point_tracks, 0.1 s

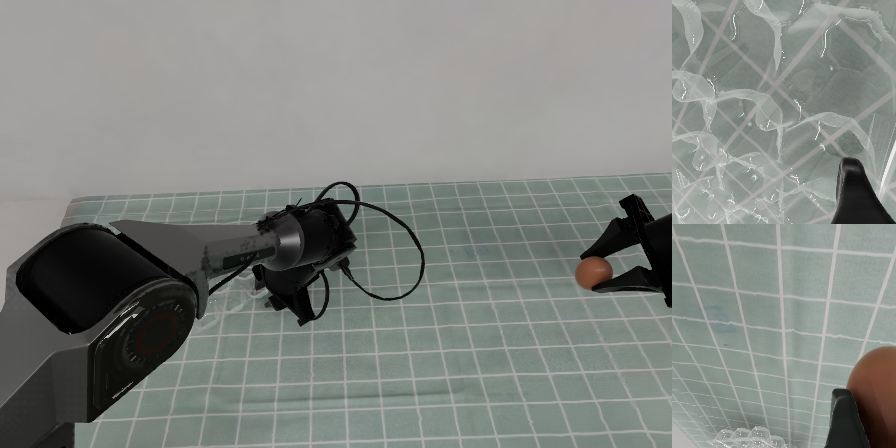R 346 63 551, -49 48 73, 2 84 -54, 42. L -106 107 654, -43 44 79, 53 83 -18, 24. Camera 581, -4 -67 -74
0: (701.0, 229.4, 0.464)
1: (590.3, 251.5, 0.568)
2: (607.0, 293.8, 0.535)
10: (295.3, 264.9, 0.559)
11: (275.3, 305.0, 0.650)
12: (261.2, 280.7, 0.658)

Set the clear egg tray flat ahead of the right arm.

0: (713.8, 238.4, 0.462)
1: (598.1, 255.2, 0.564)
2: (610.5, 294.9, 0.534)
10: (292.8, 266.0, 0.562)
11: (269.7, 300.0, 0.654)
12: (262.4, 287.9, 0.658)
